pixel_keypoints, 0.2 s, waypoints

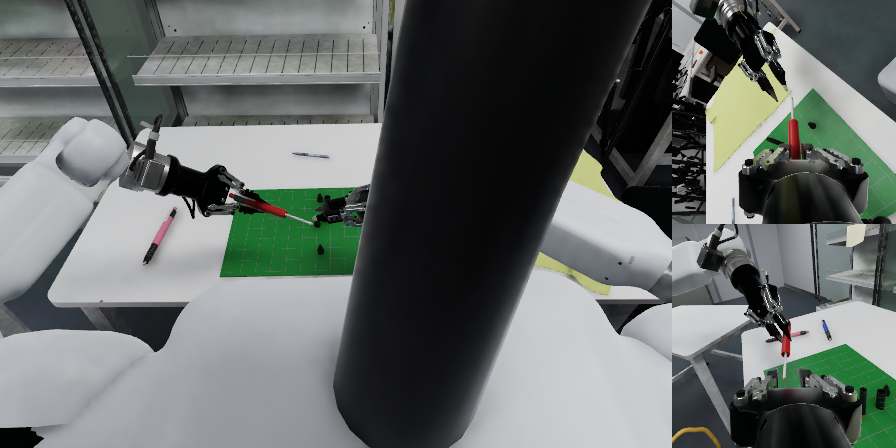R -30 -19 789, -91 16 38, 23 -57 79, 27. L -133 -31 813, 78 26 57, -33 95 1, 15. Camera 688, -3 -70 -71

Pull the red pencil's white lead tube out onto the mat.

R530466504465496502475478511 L369443495427482498431467499
